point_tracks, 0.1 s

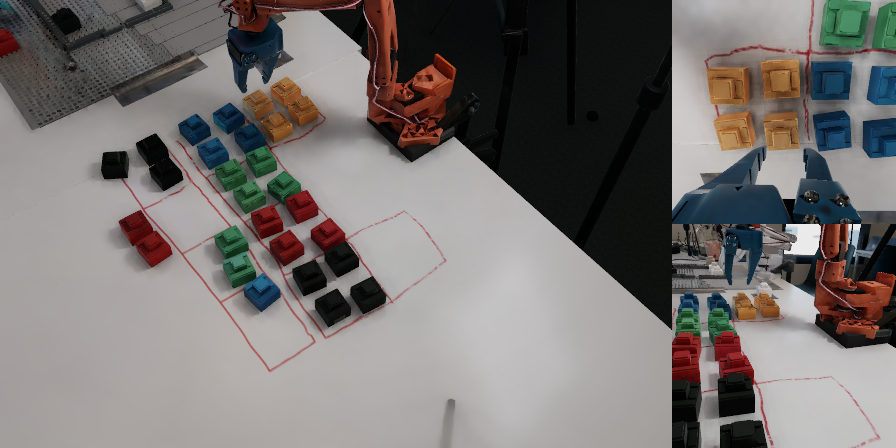R -112 -197 1081, 2 56 83, -84 46 -29, 27. Camera 838, 1 -57 -82
0: (245.7, 15.1, 0.981)
1: (270.3, 75.5, 1.088)
2: (240.9, 89.4, 1.074)

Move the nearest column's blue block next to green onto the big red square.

0: (242.8, 24.5, 0.971)
1: (268.0, 84.3, 1.078)
2: (237.8, 98.7, 1.064)
